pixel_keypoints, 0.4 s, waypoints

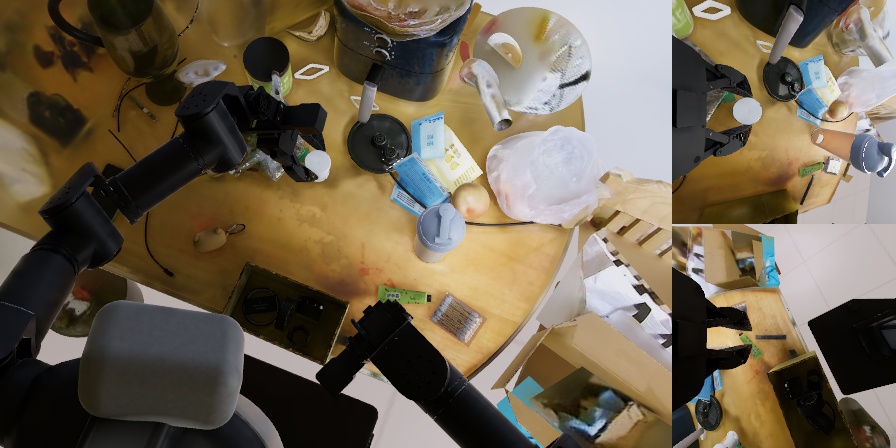R 99 190 1275, 13 13 98, -69 -70 18, 25. L -36 -122 1410, 51 35 79, -24 93 -26, 53. Camera 1410, 0 -26 -97

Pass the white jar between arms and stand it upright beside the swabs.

R550656500563669500544639501 L454372465486423471491401463
